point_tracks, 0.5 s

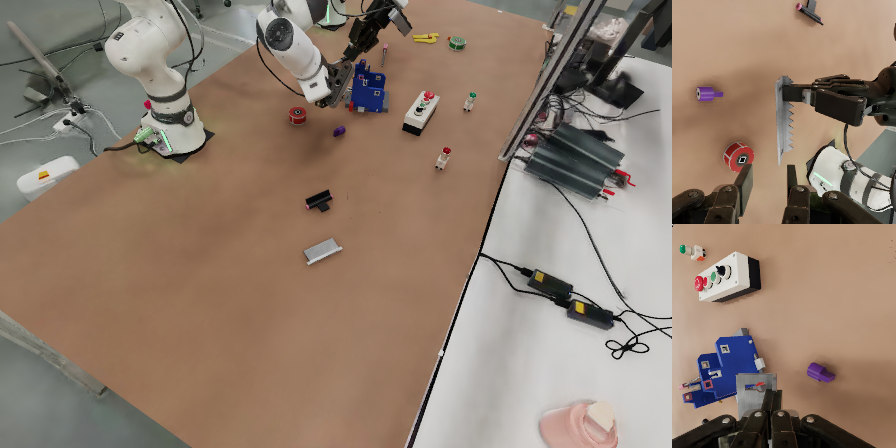R 6 -389 1133, 38 9 92, -46 89 10, 3. L 44 -520 1132, -62 71 34, -46 3 -89, 31. Camera 863, 6 -60 -80
0: (321.8, 79.6, 1.022)
1: (339.6, 93.9, 1.132)
2: (336.1, 100.9, 1.134)
10: (375.9, 19.5, 1.091)
11: (346.9, 51.4, 1.109)
12: (353.9, 57.7, 1.155)

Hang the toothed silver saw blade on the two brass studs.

0: (326.9, 72.7, 1.017)
1: (346.4, 83.9, 1.123)
2: (343.9, 90.3, 1.126)
10: (375.9, 19.5, 1.091)
11: (346.8, 51.5, 1.109)
12: (353.8, 57.7, 1.155)
